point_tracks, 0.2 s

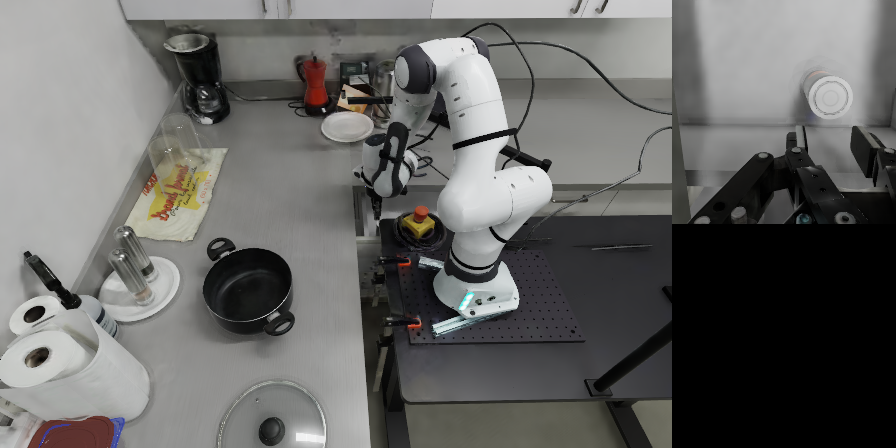R 152 -39 1478, 9 66 74, 1 75 -67, 40. Camera 1000, 0 -68 -73
0: (376.0, 190.6, 1.389)
1: (375.7, 208.1, 1.498)
2: (377.0, 219.6, 1.458)

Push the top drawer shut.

0: (366.8, 193.5, 1.297)
1: (368.6, 215.9, 1.393)
2: (369.1, 221.0, 1.376)
